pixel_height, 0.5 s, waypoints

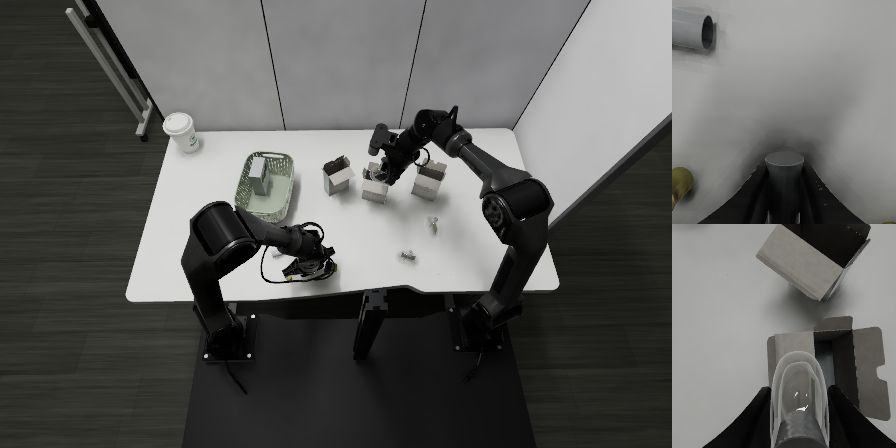R 117 754 574, -42 89 16, 33 -2 94, 28. L -83 918 368, -9 98 18, 88 0 47, 17. Camera 934, -1 88 48, 100 1 0

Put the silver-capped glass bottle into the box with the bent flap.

R379162175500496501489 L309268016500502500518
